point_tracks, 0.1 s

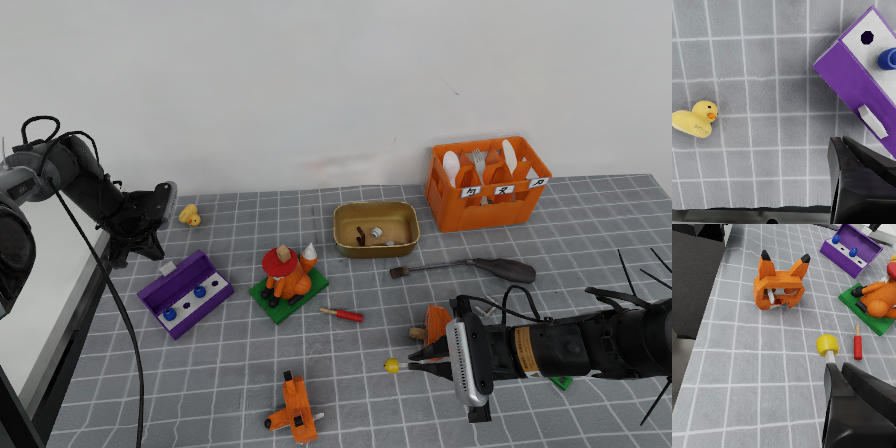R 110 186 506, -76 32 57, -4 -89 45, 3. L -321 53 675, 21 64 74, 4 75 -66, 0. Camera 616, -3 -66 -75
0: (510.4, 352.0, 0.438)
1: (420.0, 373.0, 0.501)
2: (417.6, 354.4, 0.512)
10: (112.0, 208.8, 0.586)
11: (154.2, 258.3, 0.668)
12: (157.3, 249.2, 0.682)

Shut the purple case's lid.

0: (510.4, 352.1, 0.438)
1: (419.7, 371.6, 0.502)
2: (417.7, 355.8, 0.511)
10: (116.4, 213.2, 0.593)
11: (157.6, 261.4, 0.676)
12: (160.6, 252.4, 0.689)
